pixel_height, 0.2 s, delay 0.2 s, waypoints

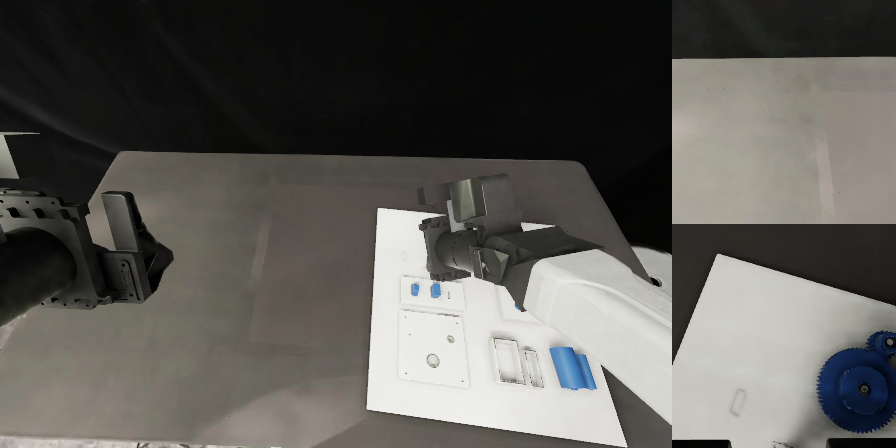R 180 489 204, -8 86 51, 98 -1 18, 10. L -233 297 135, 4 62 78, 100 -1 -4, 74. Camera 533, 0 85 52, 100 0 0

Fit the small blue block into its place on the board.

R433267047500500501490 L133259235500500500500
